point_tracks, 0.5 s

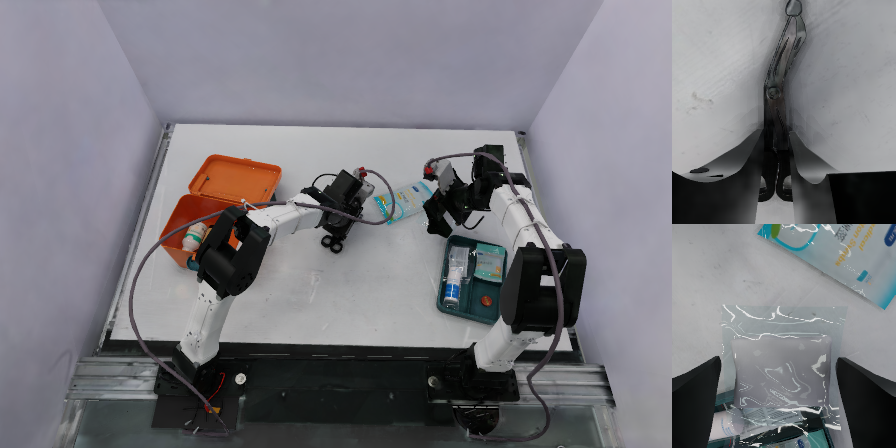R 255 -21 1011, -52 9 85, 58 -69 43, 81. L 16 19 1107, 28 11 95, 81 50 -30, 17. Camera 978, 0 -51 -86
0: (478.0, 209.9, 0.909)
1: (428.8, 230.0, 0.990)
2: (448.0, 202.0, 1.033)
10: (328.6, 226.4, 0.993)
11: (347.2, 234.4, 1.102)
12: (336.2, 227.5, 1.112)

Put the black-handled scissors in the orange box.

0: (478.0, 209.8, 0.909)
1: (429.9, 228.4, 0.992)
2: (447.0, 203.5, 1.031)
10: (314.9, 202.7, 0.902)
11: (334.0, 214.6, 1.012)
12: (328.0, 210.1, 1.019)
